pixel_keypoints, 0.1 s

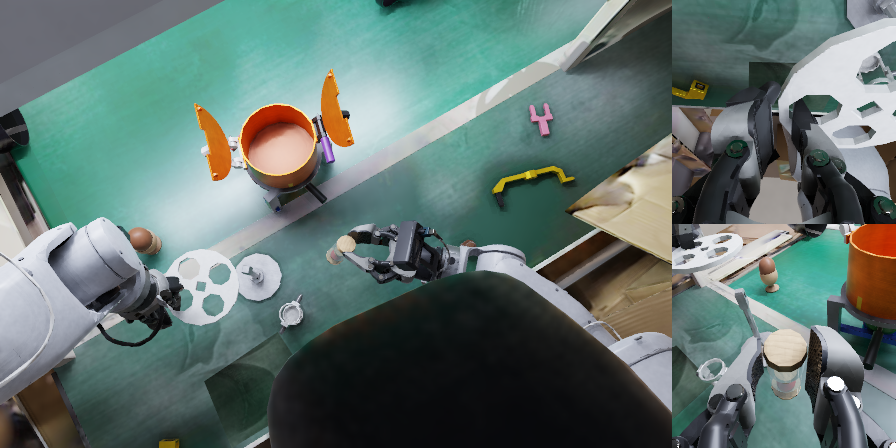R 24 35 857, -97 -23 11, 25 -91 34, 31. L -264 132 826, 9 34 94, 81 -57 12, 8. Camera 1037, 0 -19 -98

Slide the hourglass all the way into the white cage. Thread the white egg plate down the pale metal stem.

R569558494495559495498524489 L302599500341618499330629501
